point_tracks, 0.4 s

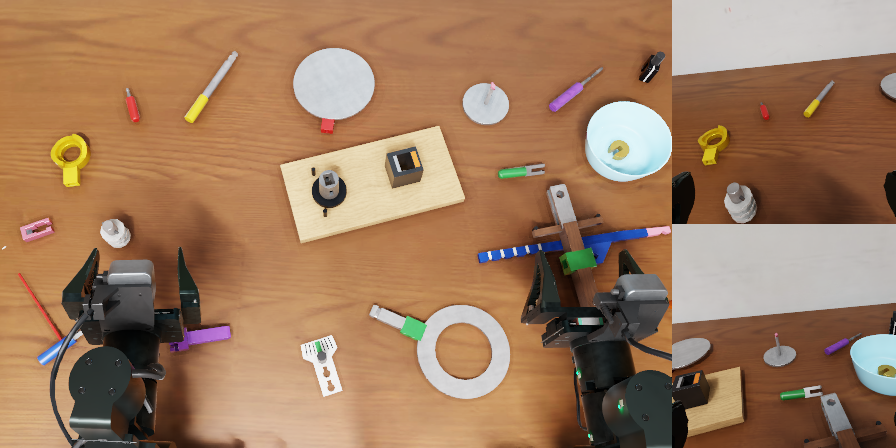R 275 43 744, -4 -91 41, 99 0 11, 93. L -223 41 754, -7 -86 51, 99 0 14, 89. Camera 898, 0 -33 -94
0: (604.8, 369.8, 0.694)
1: (533.7, 262.8, 0.738)
2: (629.9, 262.3, 0.750)
10: (130.6, 361.5, 0.692)
11: (188.5, 259.3, 0.761)
12: (89.5, 260.2, 0.746)

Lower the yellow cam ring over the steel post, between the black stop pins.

10: (78.7, 291.4, 0.679)
11: (122.5, 219.2, 0.782)
12: (43.7, 223.2, 0.759)
